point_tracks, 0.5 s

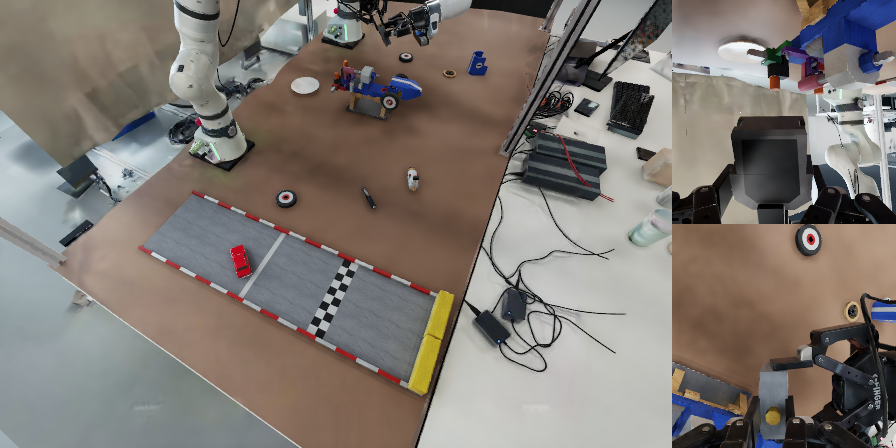R 176 -804 1220, 50 44 75, 85 -40 -33, 24. L 195 -790 1240, -95 28 12, 16 80 -58, 65. Camera 869, -2 -56 -83
0: (367.1, -5.2, 1.130)
1: (374.6, 28.1, 1.227)
2: (384.5, 21.3, 1.213)
10: (412.2, 20.5, 1.225)
11: (386.2, 35.7, 1.215)
12: (380.9, 27.0, 1.265)

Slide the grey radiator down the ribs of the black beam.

0: (367.1, -5.5, 1.129)
1: (377.3, 26.0, 1.222)
2: (381.8, 22.9, 1.216)
10: (412.2, 20.3, 1.224)
11: (386.7, 36.3, 1.210)
12: (380.5, 26.0, 1.268)
